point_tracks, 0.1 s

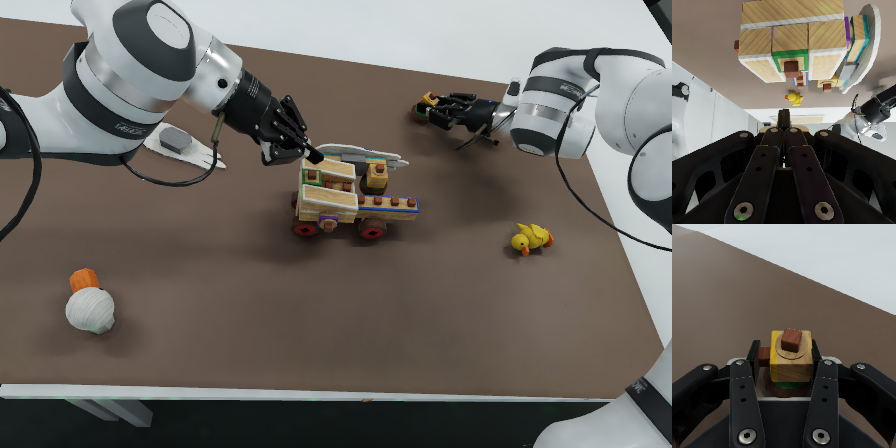R 208 -276 1008, -79 -35 50, 61 -55 58, 43. L -33 -104 675, 69 45 57, 10 -83 54, 0. Camera 714, 16 -52 -84
0: (476.3, 115.6, 0.947)
1: (419.7, 109.4, 0.990)
2: (433.1, 98.6, 1.026)
10: (252.3, 109.7, 0.606)
11: (315.2, 151.6, 0.680)
12: (313.6, 161.4, 0.669)

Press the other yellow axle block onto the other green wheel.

0: (476.3, 115.8, 0.935)
1: (424.1, 111.5, 1.000)
2: (429.3, 106.7, 1.012)
10: (252.4, 109.6, 0.607)
11: (315.3, 151.5, 0.681)
12: (313.7, 161.3, 0.670)
